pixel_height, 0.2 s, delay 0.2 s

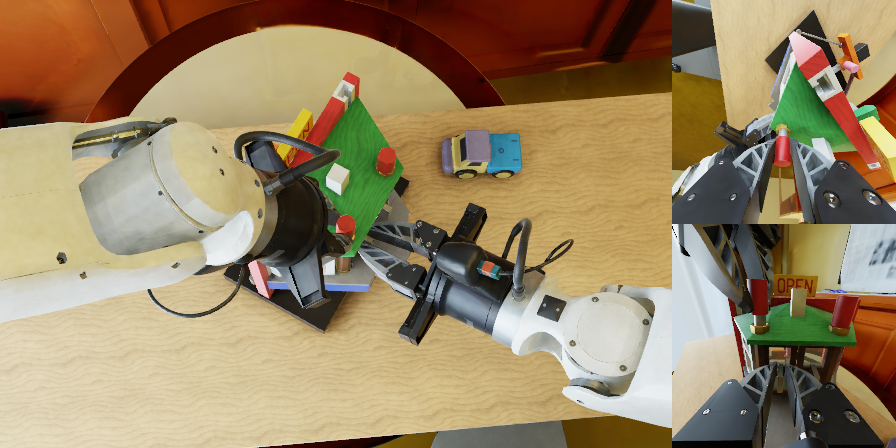R 32 849 242, -85 25 47, 49 0 87, 9. L 6 767 229, 48 86 18, -35 0 94, 16. Camera 1064, 0 96 29, 100 0 0

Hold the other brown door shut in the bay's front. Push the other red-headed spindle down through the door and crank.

R368240215500500500499 L340233286500500500484
